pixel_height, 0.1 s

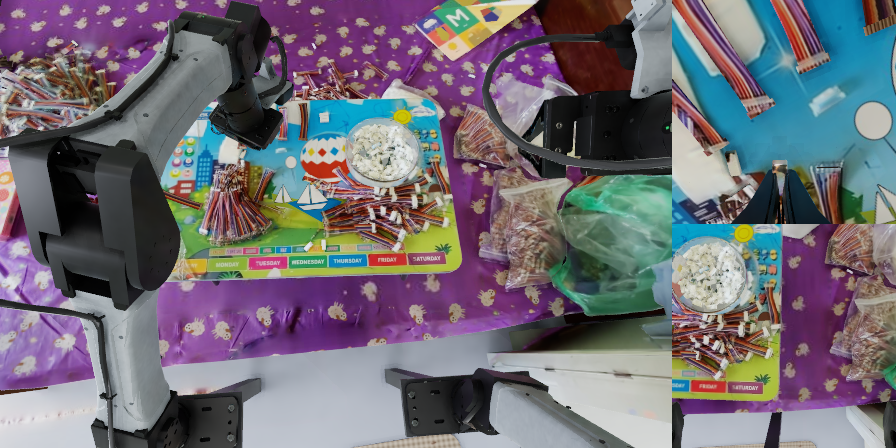R 256 311 204, -5 89 46, 100 1 7, 98. L -126 562 356, 2 100 9, 88 3 -47, 6. Camera 612, 3 94 34, 100 -3 0

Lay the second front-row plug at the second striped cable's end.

R574142301 L262142031504505499496
